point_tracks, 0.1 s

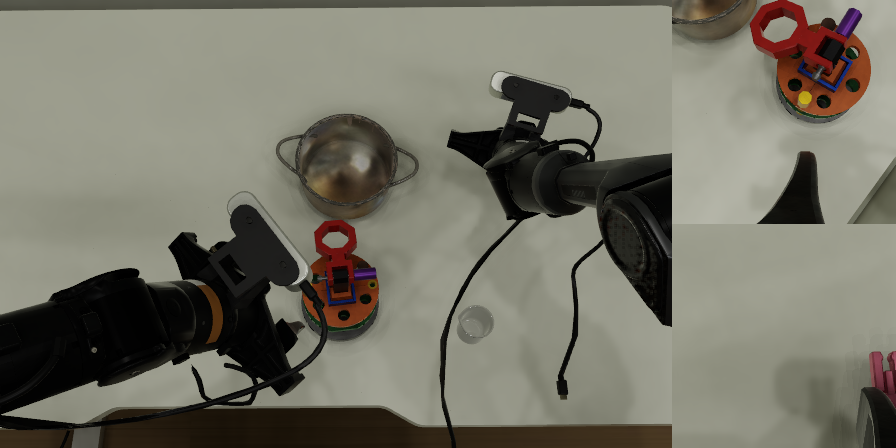R 226 -97 936, 19 -25 95, 95 27 -12, 15. L -61 75 689, 39 3 92, 61 74 -29, 58. Camera 885, 0 -37 -93
0: (519.1, 163.2, 0.822)
1: (501.8, 143.0, 0.938)
2: (529.0, 150.2, 0.934)
10: (197.0, 315.4, 0.579)
11: (294.7, 337.5, 0.678)
12: (245.4, 273.3, 0.700)

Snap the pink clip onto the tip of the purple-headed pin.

0: (517.8, 160.9, 0.817)
1: (501.7, 141.3, 0.933)
2: (523.3, 146.9, 0.930)
10: (197.0, 315.4, 0.579)
11: (295.0, 337.8, 0.678)
12: (245.0, 272.9, 0.700)
